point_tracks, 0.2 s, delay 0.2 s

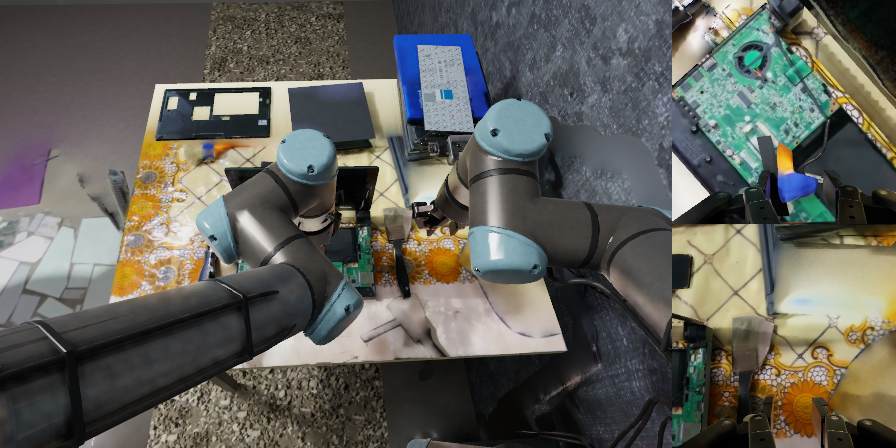R 188 7 736, -2 36 93, 100 -2 3, 37. L -45 65 782, -3 49 87, 63 -67 40, 50. Camera 753, 2 -49 -87
0: (462.0, 200.3, 0.625)
1: (425.6, 228.6, 0.736)
2: (457.2, 227.8, 0.737)
10: (310.6, 227.8, 0.678)
11: (324.0, 245.5, 0.796)
12: (299.9, 271.5, 0.768)

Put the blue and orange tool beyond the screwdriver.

0: (461.9, 200.4, 0.625)
1: (425.4, 228.7, 0.736)
2: (457.2, 227.8, 0.737)
10: (310.3, 228.3, 0.681)
11: (323.7, 245.8, 0.799)
12: (299.7, 271.6, 0.772)
